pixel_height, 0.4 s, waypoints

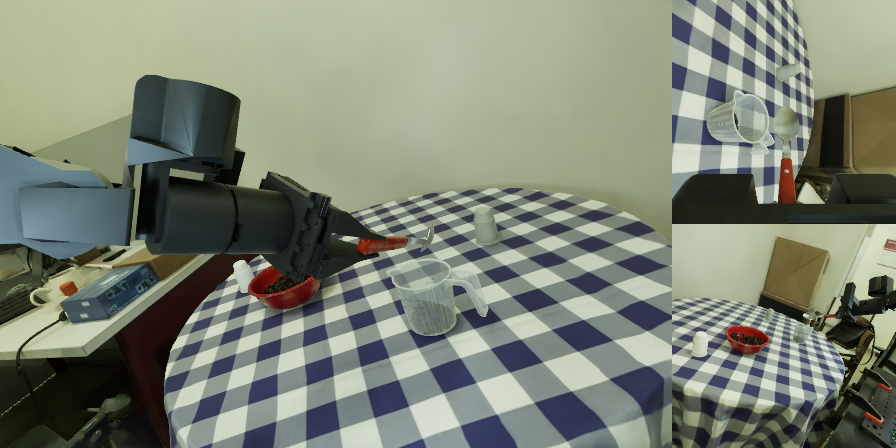R -5 137 330, 60 47 65, 59 -81 5, 15. Camera 334, -9 30 95, 96 29 0

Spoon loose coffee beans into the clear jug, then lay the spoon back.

R291241196539534548485
